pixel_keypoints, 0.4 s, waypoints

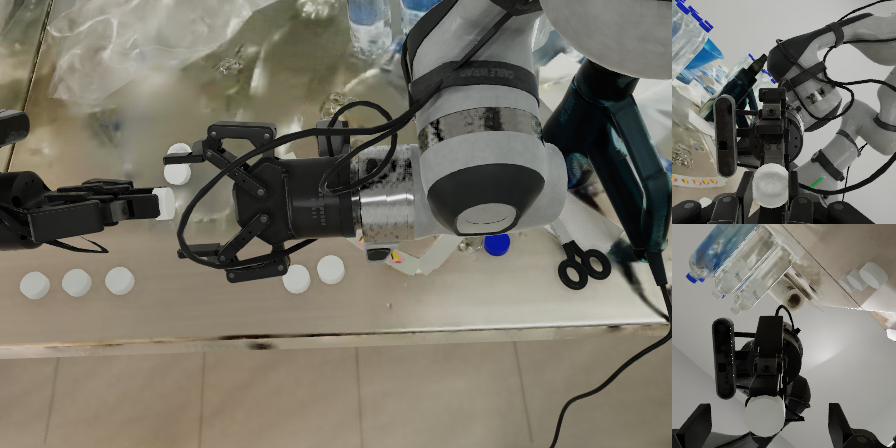R -154 -16 636, -100 6 8, 8 96 28, 87. L -173 -20 634, 99 -6 -9, -7 29 -95, 29. Camera 700, -10 -47 -88

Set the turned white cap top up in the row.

R464463498333424508343524490 L196480500314473522320464479
